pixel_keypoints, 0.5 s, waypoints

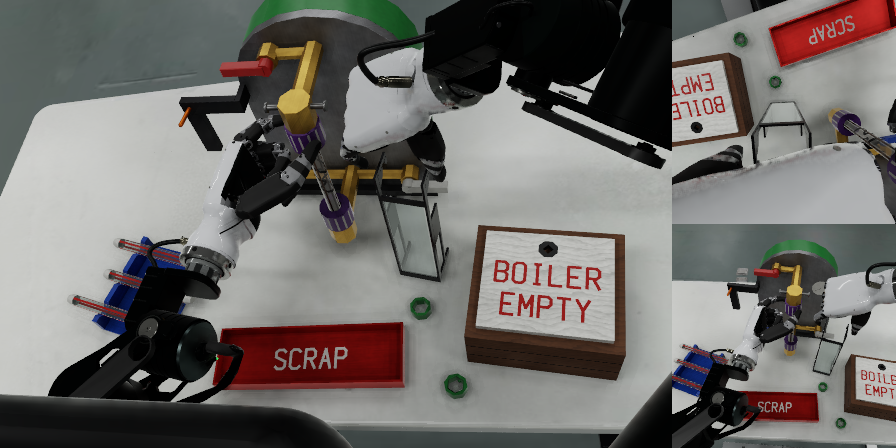R 64 -55 652, 17 64 75, -91 -20 38, 67, tips -43 109 191, -40 191 203, -49 122 151, -69 128 142, -89 134 133. L -33 -95 677, 71 -66 -25, -39 -67 63, 36, tips 37 93 198, 40 163 210, 44 111 154, 66 116 149, 87 119 142. Camera 714, -22 -54 -81

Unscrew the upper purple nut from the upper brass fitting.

R550287512607441509523419511t500500500i500500500 L392478500462347494476382507t500500500
